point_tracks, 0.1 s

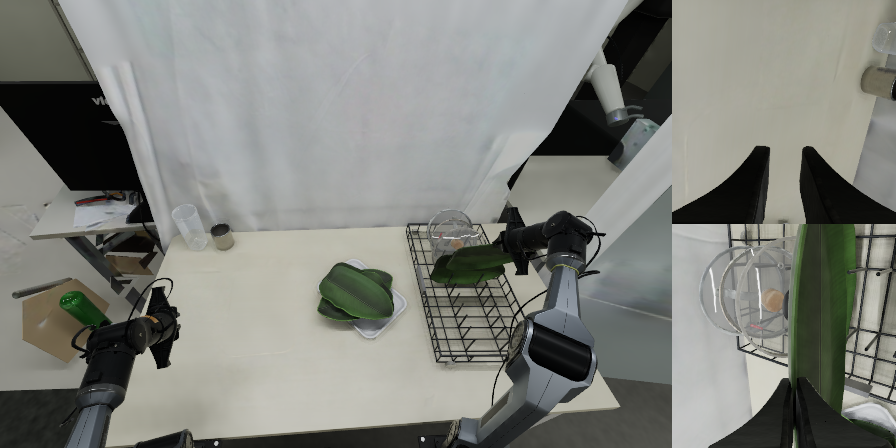R 432 53 811, -8 17 98, 5 98 -17, 2. L -377 225 711, -14 16 98, -14 -98 14, 19. Camera 913, 3 -70 -72
0: (531.6, 238.4, 0.693)
1: (498.9, 239.9, 0.812)
2: (500.1, 248.2, 0.809)
10: (149.8, 330.7, 0.593)
11: (172.6, 312.8, 0.713)
12: (173.8, 329.9, 0.708)

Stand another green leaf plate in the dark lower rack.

0: (528.5, 243.5, 0.729)
1: (496.8, 246.5, 0.848)
2: (497.3, 253.8, 0.843)
10: (149.7, 330.6, 0.593)
11: (172.4, 312.6, 0.713)
12: (173.7, 329.8, 0.708)
